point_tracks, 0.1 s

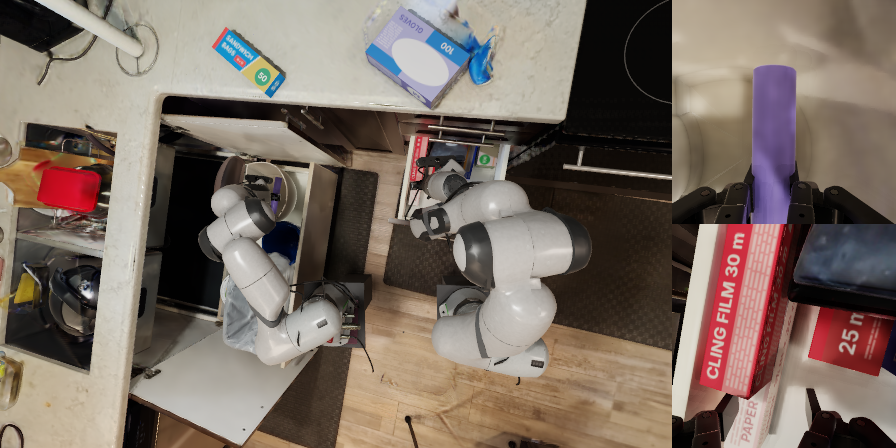R 325 -145 1258, 3 -14 99, 100 -5 -3, 59. L -279 -132 1615, 38 -11 92, 92 15 -36, 26. Camera 1775, -24 1 -97
0: (433.4, 185.3, 1.139)
1: (414.1, 185.0, 1.260)
2: (436.0, 183.8, 1.257)
10: (261.6, 196.8, 1.505)
11: (280.7, 196.4, 1.607)
12: (272.1, 195.1, 1.623)

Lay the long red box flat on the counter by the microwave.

0: (434.7, 183.8, 1.148)
1: (414.8, 183.9, 1.267)
2: (436.5, 182.1, 1.266)
10: (265.9, 197.9, 1.555)
11: (281.6, 197.1, 1.662)
12: (278.0, 196.6, 1.670)
